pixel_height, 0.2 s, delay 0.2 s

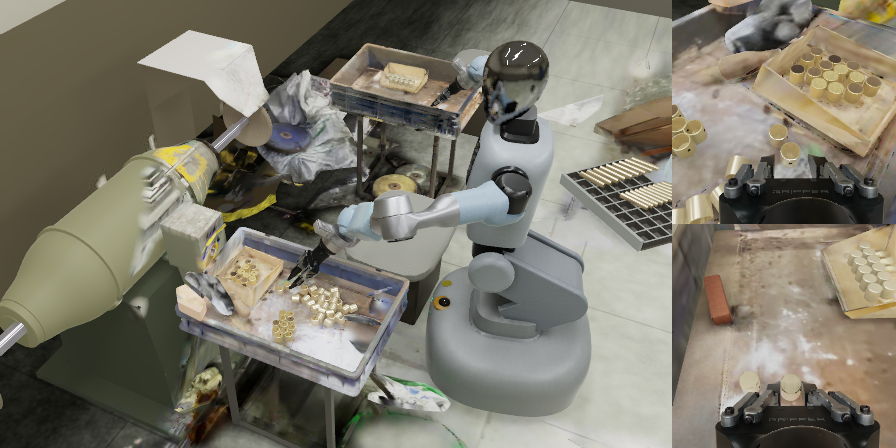R 423 1598 2714, -56 76 32, 49 0 87, 22. L -135 1603 1628, -66 74 -13, -20 -1 98, 37. Camera 1629, 0 64 77, 100 0 0

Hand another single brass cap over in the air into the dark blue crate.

R432107020500500499516 L287286016500499500474
